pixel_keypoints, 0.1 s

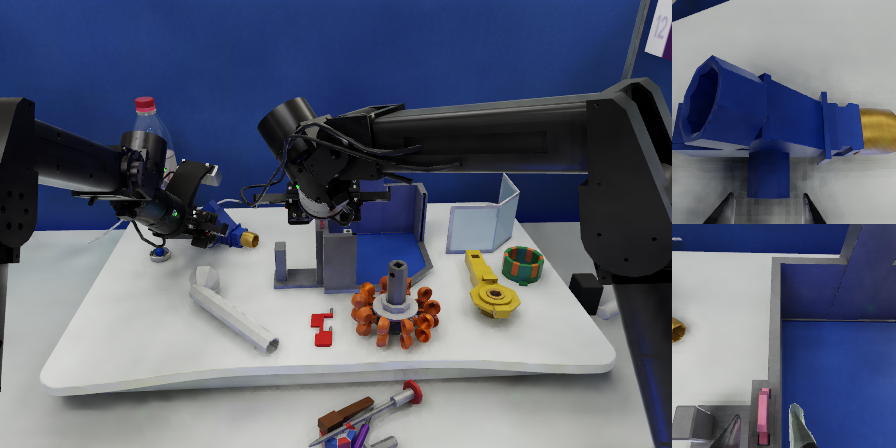R -18 -20 738, -4 15 99, 100 -2 5, 23. L -219 20 872, 29 31 91, 91 20 -36, 35. Camera 465, 0 -88 -48

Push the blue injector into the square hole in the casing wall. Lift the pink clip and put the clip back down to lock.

R488456519472483516498482516 L330484510384524510360514508
